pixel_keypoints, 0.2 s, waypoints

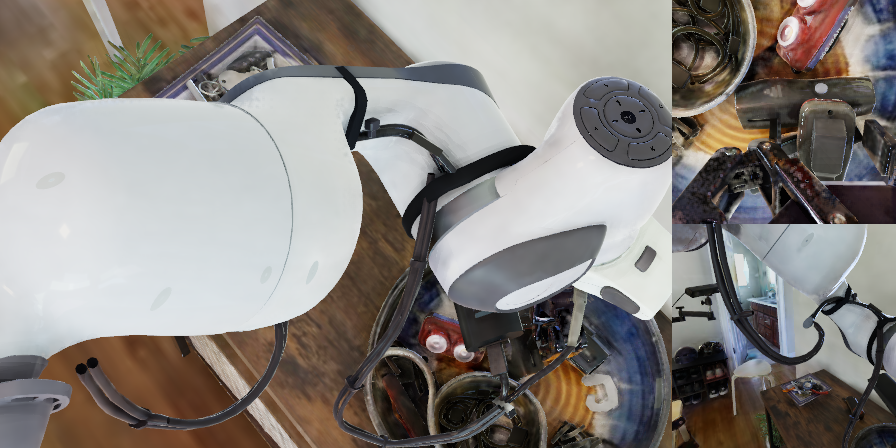R 181 80 944, -1 43 91, -17 -89 42, 62. Camera 950, 0 -42 -91

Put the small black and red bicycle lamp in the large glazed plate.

R724547493708680495687564493
